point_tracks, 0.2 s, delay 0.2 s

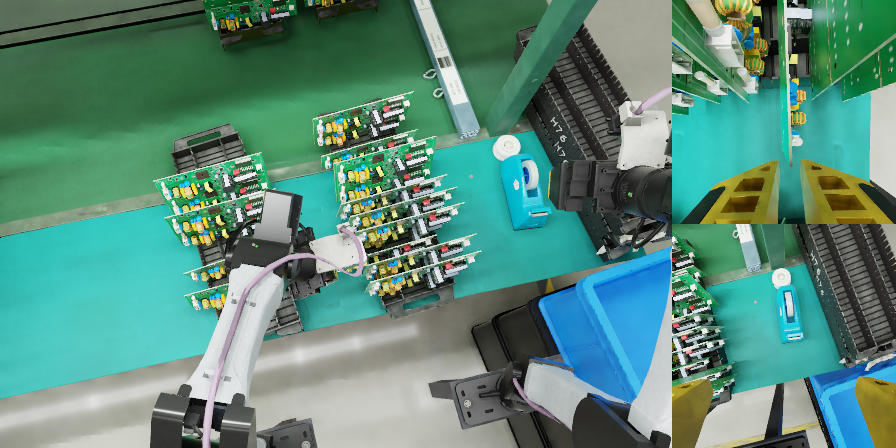R 355 -56 680, -1 -18 98, 100 -1 1, 94. L -13 72 870, 47 11 88, 28 92 -27, 13. Camera 939, 0 -31 -95
0: (655.1, 193.7, 0.562)
1: (556.9, 183.0, 0.680)
2: (641.5, 182.6, 0.681)
10: (290.1, 262.5, 0.765)
11: (331.0, 274.8, 0.866)
12: (325.7, 256.8, 0.875)

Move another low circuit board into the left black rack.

0: (655.0, 193.6, 0.562)
1: (556.8, 182.9, 0.680)
2: (641.4, 182.6, 0.681)
10: (306.3, 254.8, 0.757)
11: (345.1, 267.2, 0.858)
12: (339.5, 248.9, 0.867)
